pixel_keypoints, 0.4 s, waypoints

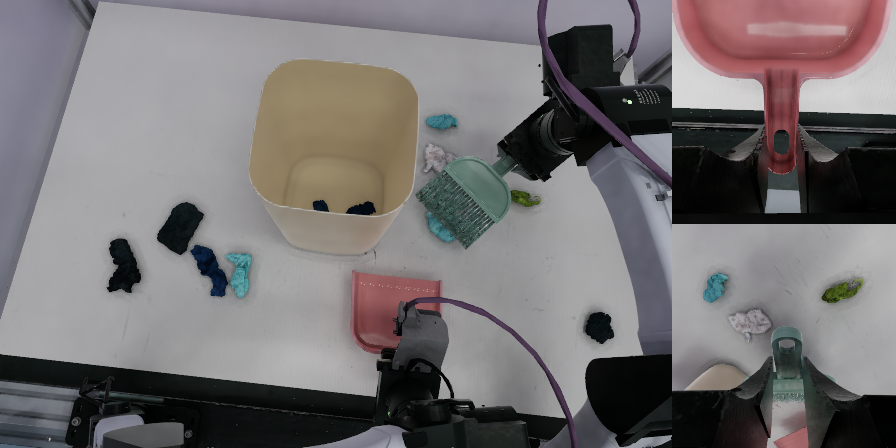R 271 -101 655, 19 -10 98, 66 75 -5, 24. L 85 239 627, -1 -15 99, 99 10 3, 26. Camera 746, 2 -28 -96

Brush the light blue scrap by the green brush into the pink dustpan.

R688349528667338515679346516 L582799509578737507565731511
